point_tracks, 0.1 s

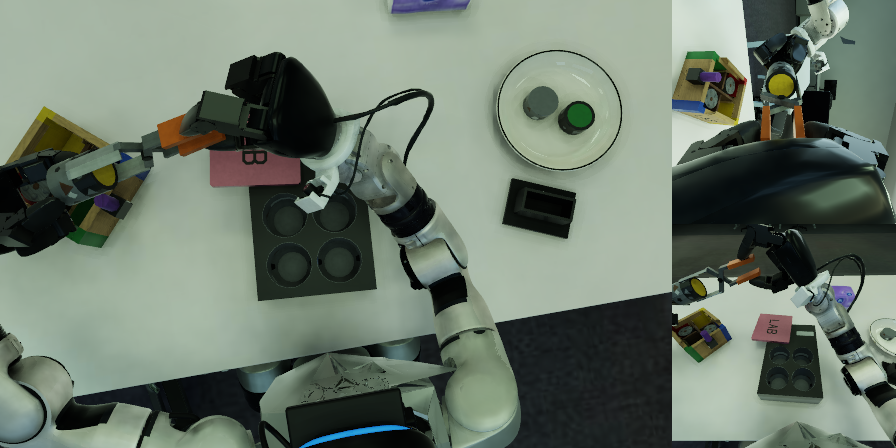R -131 -90 509, -95 19 24, -26 -11 -96, 34, tips -30 65 129, -30 106 123, -56 44 53. L -278 -44 543, 90 -34 -28, -4 -69 72, 57, tips 28 51 123, 33 120 125, 53 41 49. Camera 780, 0 -12 -99
0: (317.4, 99.5, 0.480)
1: (212.8, 137.6, 0.535)
2: (183.9, 121.8, 0.483)
3: (-0.030, 0.065, 0.129)
4: (-0.030, 0.106, 0.123)
5: (-0.056, 0.044, 0.053)
10: (-19.2, 220.7, 0.577)
11: (76.0, 158.1, 0.571)
12: (51.0, 206.0, 0.516)
13: (0.028, 0.051, 0.123)
14: (0.033, 0.120, 0.125)
15: (0.053, 0.041, 0.049)

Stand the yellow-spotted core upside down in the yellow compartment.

0: (317.4, 99.6, 0.480)
1: (204.3, 132.9, 0.519)
2: (193.6, 127.1, 0.499)
3: (-0.029, 0.065, 0.129)
10: (-20.0, 222.1, 0.577)
11: (71.6, 166.6, 0.563)
12: (55.9, 197.1, 0.527)
13: (0.026, 0.057, 0.123)
14: (0.031, 0.113, 0.125)
